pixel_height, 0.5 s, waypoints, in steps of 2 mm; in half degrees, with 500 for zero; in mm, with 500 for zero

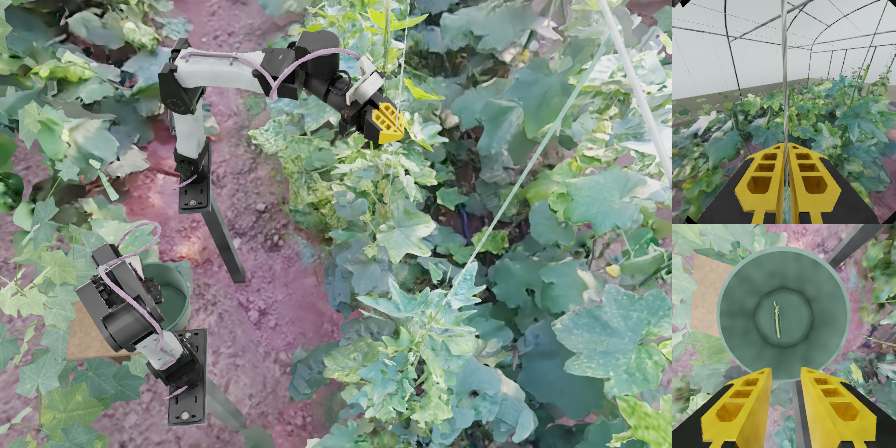R -479 1338 475, -8 98 17, 91 0 40, 29. L 91 822 593, 76 2 -64, -64 -1 -76, 3. Camera 2046, -1 89 45, 100 2 0

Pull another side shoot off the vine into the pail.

R182247377539507497501 L397132612500500500497
